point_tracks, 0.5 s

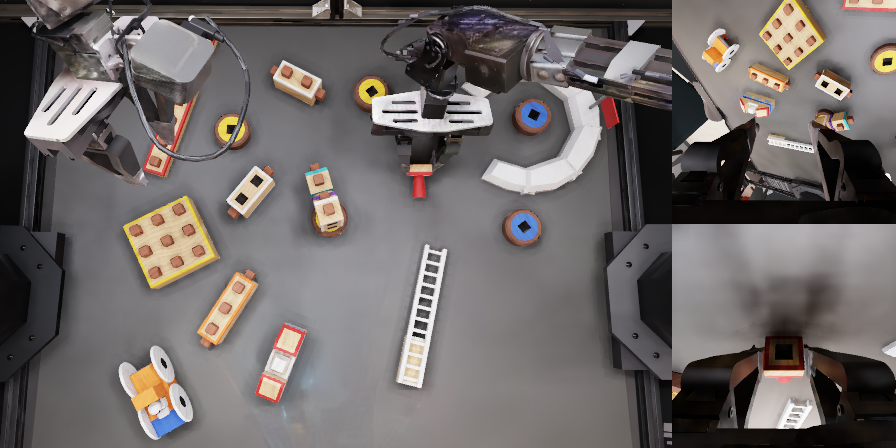R 119 -84 709, 0 46 89, 100 0 0, 31. L -180 -67 493, 21 58 79, 29 -81 51, 50. Camera 712, 0 -14 -99
0: (434.9, 108.3, 0.603)
1: (401.9, 164.9, 0.709)
2: (437.6, 165.0, 0.709)
10: (77.5, 52.5, 0.398)
11: (169.5, 130.4, 0.511)
12: (135.6, 182.8, 0.475)

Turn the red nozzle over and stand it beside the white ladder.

0: (435.9, 105.1, 0.588)
1: (413.7, 163.4, 0.694)
2: (428.1, 163.3, 0.694)
10: (77.9, 52.8, 0.398)
11: (169.8, 130.5, 0.511)
12: (135.6, 183.2, 0.475)
